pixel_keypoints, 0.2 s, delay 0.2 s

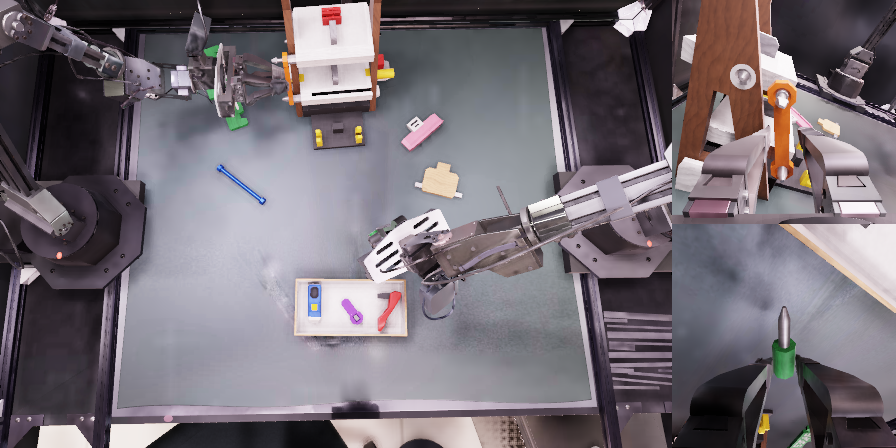R 71 22 758, -33 -4 94, -81 53 -26, 16. L -93 -252 761, 100 -5 7, 8 83 -55, 22. Camera 802, 0 -21 -98

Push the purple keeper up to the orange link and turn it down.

R577520561545509546537519551 L341302458415322475414293477
